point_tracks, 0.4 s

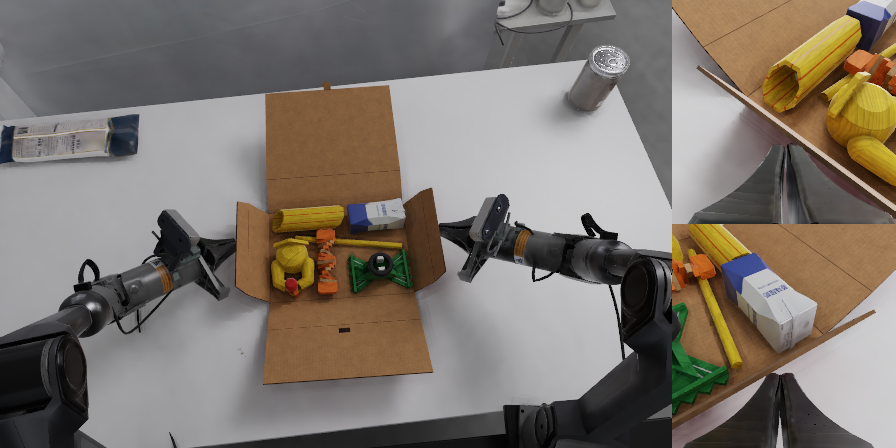R 192 10 880, -73 -18 65, 50 -79 36, 0. L -186 40 878, 65 -31 69, 68 64 -36, 0. Camera 875, -3 -43 -90
0: (512.3, 243.6, 0.801)
1: (443.5, 234.3, 0.876)
2: (448.4, 225.2, 0.883)
10: (168.4, 273.1, 0.796)
11: (232.8, 250.6, 0.875)
12: (225.9, 243.1, 0.882)

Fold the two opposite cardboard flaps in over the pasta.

0: (484.0, 238.4, 0.776)
1: (415.7, 229.3, 0.851)
2: (421.0, 220.0, 0.858)
10: (197.0, 264.9, 0.774)
11: (260.7, 242.2, 0.852)
12: (253.2, 234.5, 0.859)
